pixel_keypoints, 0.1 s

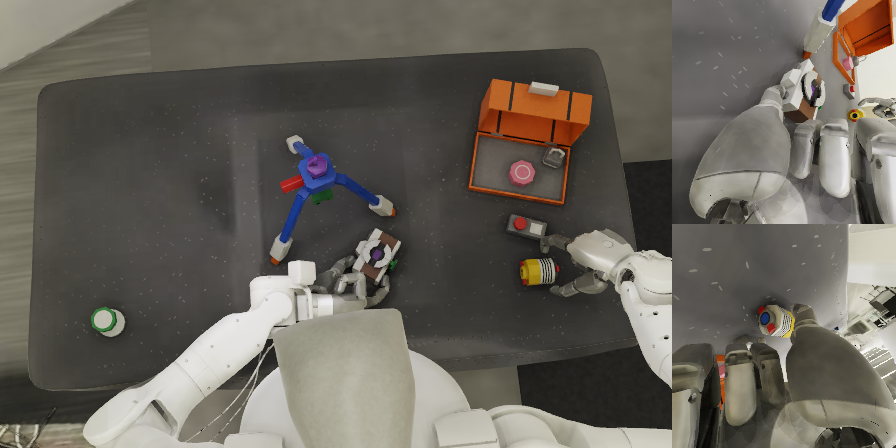R 419 88 1524, -36 34 87, 13 94 -32, 67, tips -57 -59 199, -53 -136 198, -23 -77 97, -4 -81 91, 15 -88 82. L 58 84 1536, 49 -72 50, 86 49 -14, 59, tips -51 65 200, -50 137 199, -21 75 100, -1 76 94, 18 83 84. Camera 1538, 0 -24 -97

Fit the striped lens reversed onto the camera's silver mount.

R755539502711536503721604501t500500500i500500500 L500637500544577501516553499t500499500i500499500m500500500r500500500
